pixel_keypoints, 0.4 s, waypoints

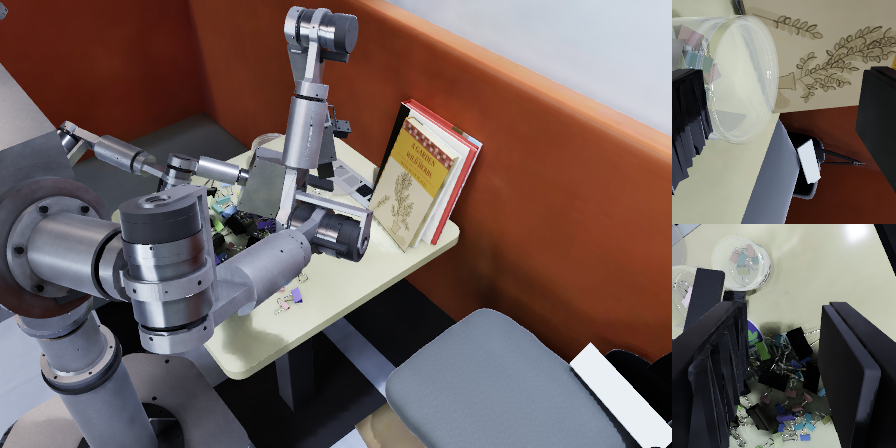R -21 -109 1098, 11 58 81, 15 79 -59, 30. L -32 -56 1289, 93 23 29, 37 -68 -63, 62. Camera 939, -1 -72 -69

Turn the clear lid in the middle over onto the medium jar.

R478341502486397502490428502 L420429489479440500471461480
